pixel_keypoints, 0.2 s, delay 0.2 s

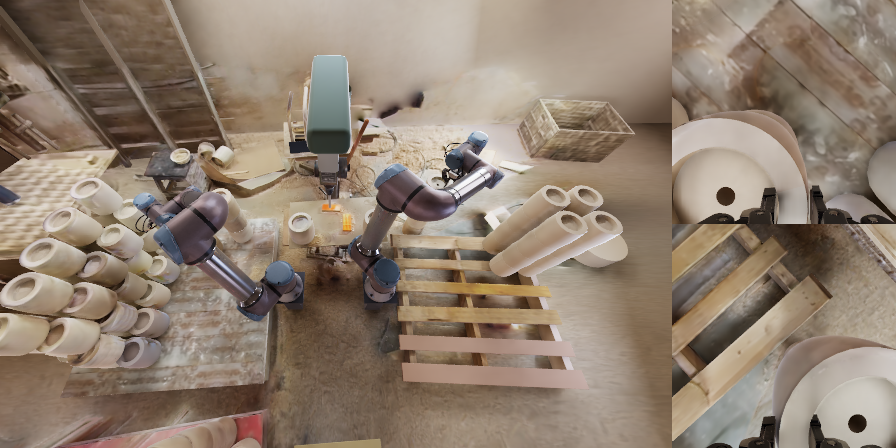R 588 -194 1269, -1 52 85, -71 -61 36, 25. L -812 60 1284, 0 51 86, -71 61 -37, 26. Camera 1403, 0 -52 -86

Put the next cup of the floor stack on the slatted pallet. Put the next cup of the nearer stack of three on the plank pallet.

R629416470620443476617439469 L332498480343518485347514478
